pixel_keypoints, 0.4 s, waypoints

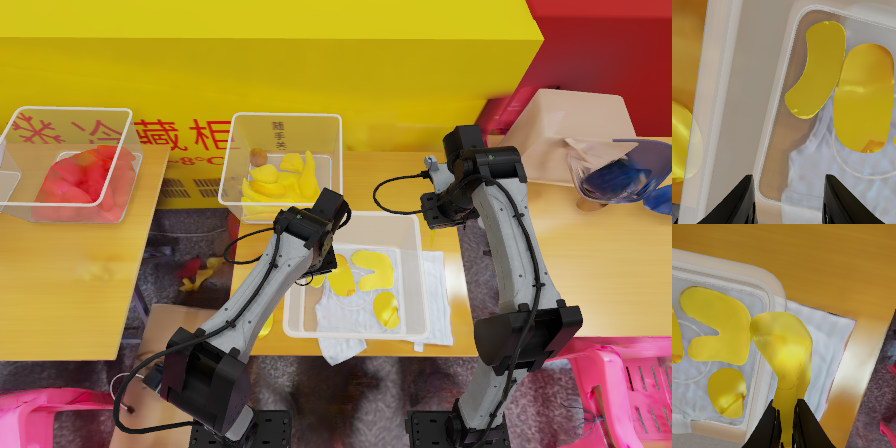R 207 -5 774, -12 33 93, 97 -15 18, 8. L -60 93 790, -8 32 94, 97 -20 15, 34. Camera 850, 2 -47 -88

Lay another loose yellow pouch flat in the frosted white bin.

R619482423589511439599509436 L446536434470553441441564447
